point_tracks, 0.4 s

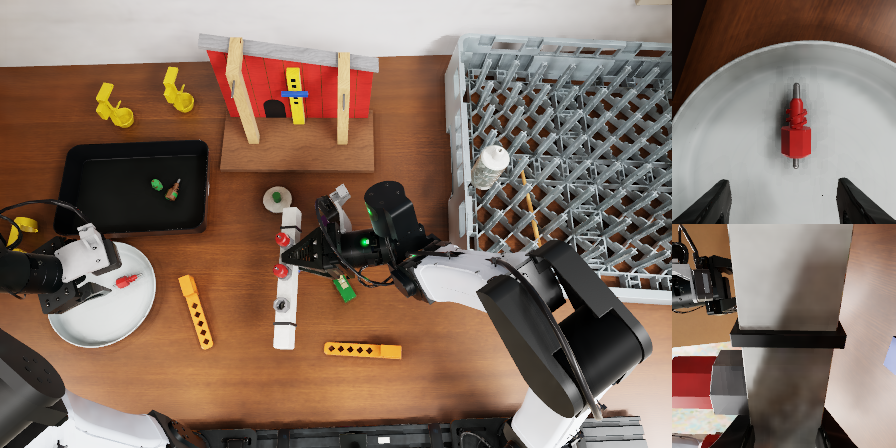R -70 57 724, -96 16 24, 28 33 90, 24. L -396 90 753, 30 16 94, 44 85 -28, 51. Camera 792, 0 -36 -93
0: (365.0, 248.3, 0.696)
1: (286.9, 255.7, 0.704)
2: (297.1, 263.0, 0.744)
10: (30.9, 273.7, 0.640)
11: (104.4, 297.0, 0.743)
12: (92.0, 259.2, 0.763)

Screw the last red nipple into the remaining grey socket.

0: (365.0, 248.3, 0.696)
1: (288.4, 256.9, 0.710)
2: (295.7, 262.0, 0.739)
10: (52.6, 277.5, 0.666)
11: (121.6, 301.6, 0.766)
12: (110.2, 264.6, 0.789)
